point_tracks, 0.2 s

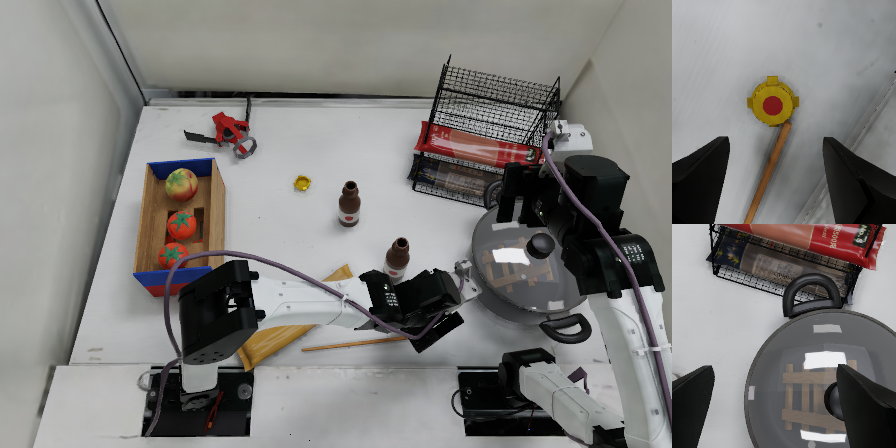R 322 -51 781, -2 -51 86, 100 -4 0, 79. L 165 191 900, 51 17 84, 47 77 -44, 62. Camera 951, 1 -49 -87
0: (555.0, 231.3, 0.678)
1: (495.8, 195.3, 0.781)
2: (553.9, 193.0, 0.780)
10: (395.7, 321.6, 0.798)
11: (431.5, 339.3, 0.882)
12: (408.7, 303.6, 0.917)

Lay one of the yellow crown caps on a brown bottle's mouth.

0: (555.1, 231.3, 0.678)
1: (495.7, 195.2, 0.780)
2: (554.2, 192.8, 0.780)
10: (397.0, 323.0, 0.815)
11: (431.9, 339.9, 0.899)
12: (409.2, 304.7, 0.935)
